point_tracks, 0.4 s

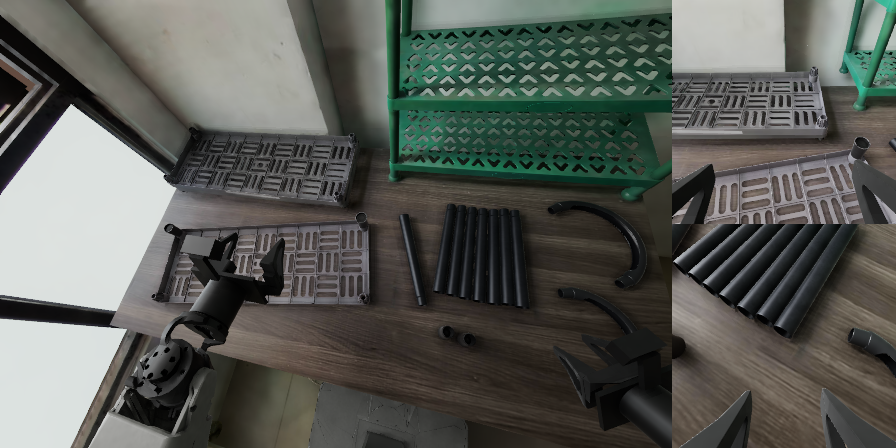R 376 196 426, -8 -29 95, 92 -39 -4, 44. L -135 31 461, 26 -70 66, 96 12 -25, 89. Camera 623, -20 -41 -89
0: (671.7, 424.3, 0.312)
1: (555.8, 356.0, 0.428)
2: (594.8, 340.7, 0.425)
10: (217.9, 306.2, 0.382)
11: (285.9, 246.8, 0.447)
12: (228.9, 238.2, 0.475)

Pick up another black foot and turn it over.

0: (591.7, 414.9, 0.326)
1: (491.7, 363.4, 0.436)
2: (521.8, 337.7, 0.442)
